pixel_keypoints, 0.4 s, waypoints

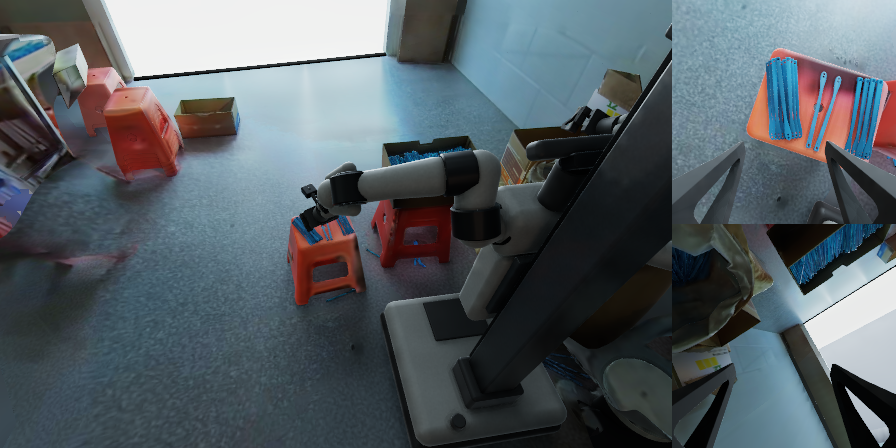R 664 -247 997, -12 -13 98, -87 -46 -16, 90. L -74 -9 1290, -27 28 92, 84 -39 37, 75. Camera 1375, 0 -67 -74

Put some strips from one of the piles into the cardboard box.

L486482512491489512466507509
